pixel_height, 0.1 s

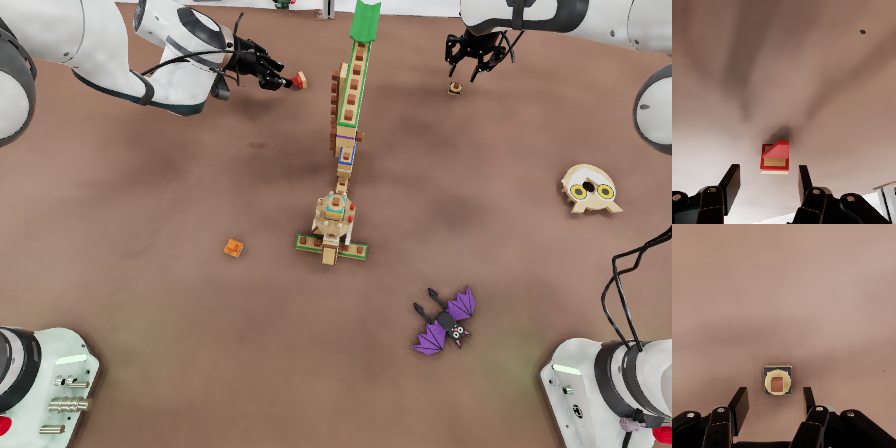R 353 728 711, 0 100 0, 96 0 -27, 52. L -110 737 698, 65 71 28, -40 1 92, 53. Camera 790, 3 93 37, 100 -3 0

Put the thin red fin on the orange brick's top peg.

R463074062500500500501 L284075052501500500501
